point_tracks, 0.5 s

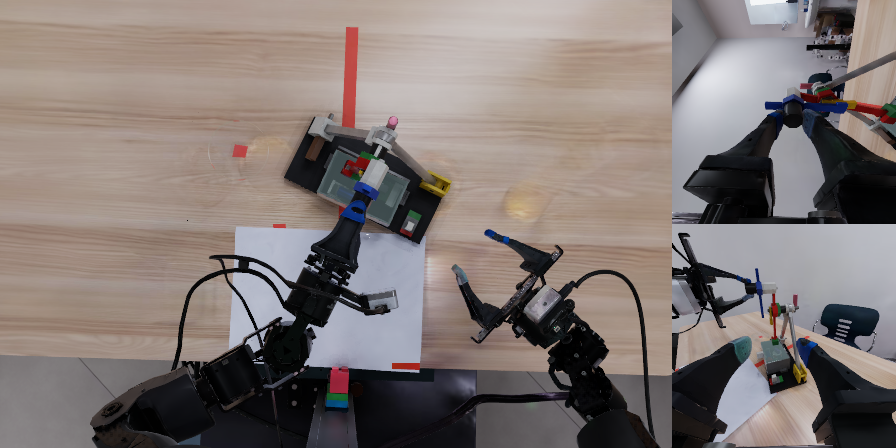R 180 36 1012, -72 -69 -7, 69 -72 5, 56. L 28 -22 965, 45 -89 1, 1 1 100, 22. Camera 1209, 0 -7 -100
0: (538.0, 313.9, 1.020)
1: (454.0, 272.6, 1.010)
2: (493.0, 230.7, 1.014)
10: (315.1, 292.2, 0.964)
11: (358.2, 207.1, 0.986)
12: (359.0, 206.0, 0.944)

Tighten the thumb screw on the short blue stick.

0: (502.2, 326.1, 1.028)
1: (444.5, 255.9, 1.050)
2: (456.5, 248.1, 1.052)
10: (310.3, 289.3, 0.964)
11: (353.7, 203.9, 0.974)
12: (352.9, 202.9, 0.954)
